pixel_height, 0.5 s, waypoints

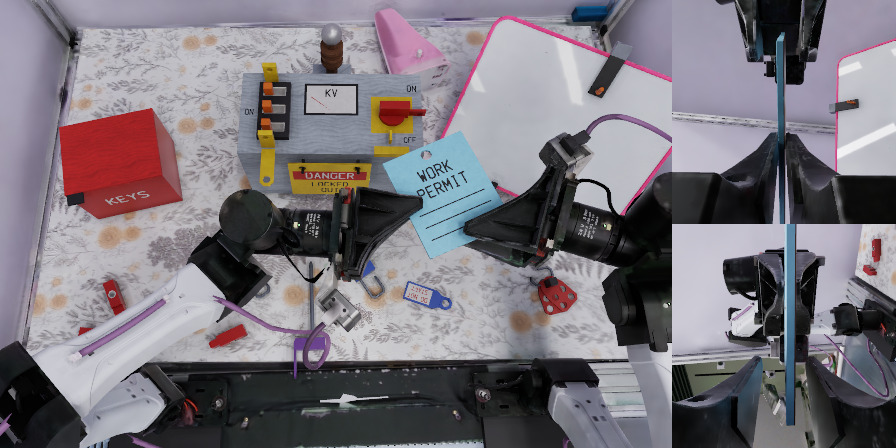R 159 542 171, -93 10 35, 11 99 0, 33. L 91 553 198, 99 -10 -8, 10 99 -1, 4. Camera 893, 0 95 31, 100 0 0

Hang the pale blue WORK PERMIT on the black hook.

R472223351500504499501 L412209341500500500496
